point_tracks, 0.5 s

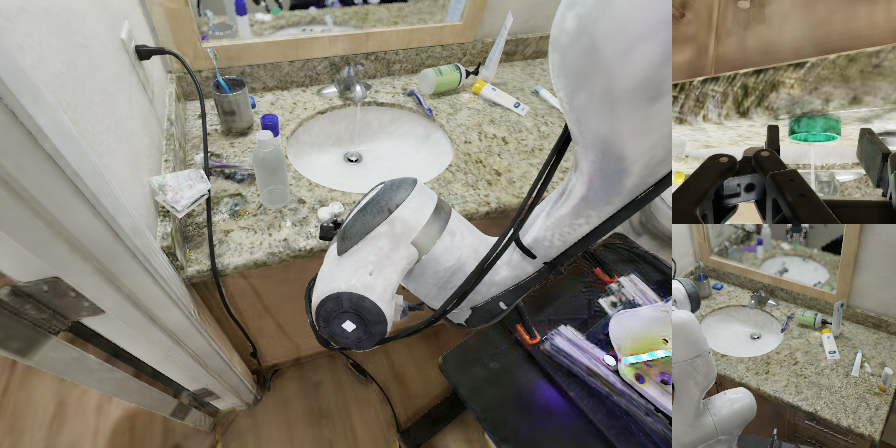R 51 -1 626, 12 -27 96, -99 -15 8, 54. Camera 509, 3 -61 -79
0: (359.8, 244.0, 0.511)
1: (381.9, 226.4, 0.623)
2: (343.6, 220.8, 0.629)

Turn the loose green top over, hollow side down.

0: (359.1, 243.2, 0.512)
1: (370.7, 223.2, 0.625)
2: (353.3, 220.7, 0.627)
